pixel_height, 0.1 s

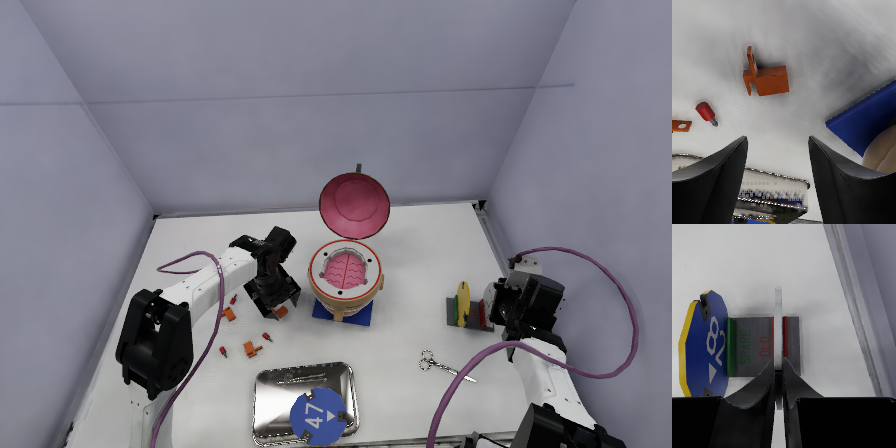R 375 757 386, 16 59 79, 98 0 -20, 5. L -155 814 407, -1 99 13, 78 -7 62, 53. Camera 878, -2 76 65, 100 2 0

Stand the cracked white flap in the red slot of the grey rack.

R498303121500500500495 L278307059499488510501
